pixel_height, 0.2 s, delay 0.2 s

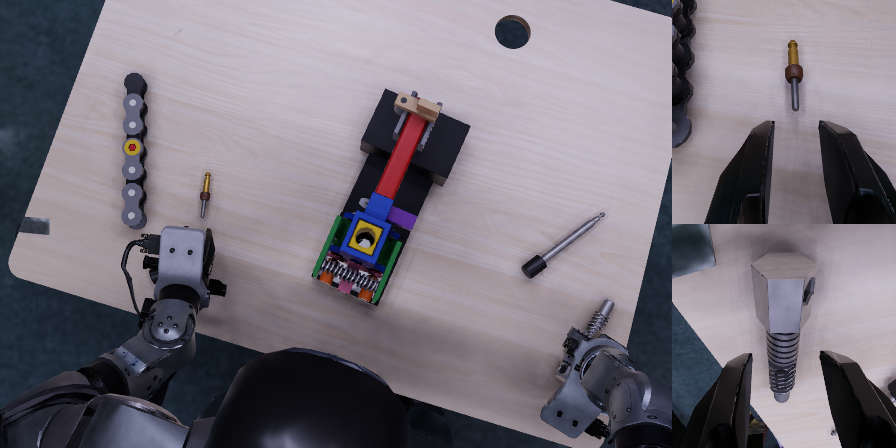R 309 1043 19, 13 97 19, -83 0 55, 35. L -176 1044 164, 7 60 80, 99 6 -13, 23. Camera 1082, 0 99 17, 100 0 0

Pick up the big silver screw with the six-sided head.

R585350026500500500501 L197235038500500500501
